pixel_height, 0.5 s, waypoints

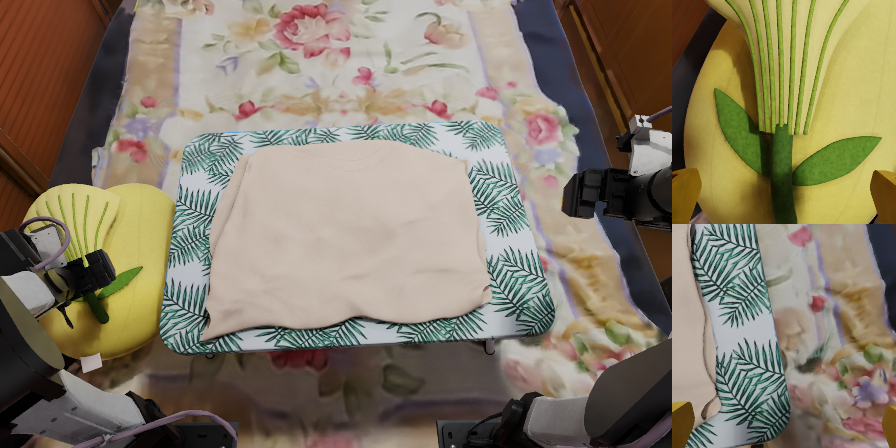R 398 564 347, 6 91 40, 99 1 -16, 93. L -478 773 326, -27 82 51, 89 1 46, 89. Camera 1065, 0 87 49, 100 0 0

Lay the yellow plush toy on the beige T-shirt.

R611207500500500500501 L085287241499501499501
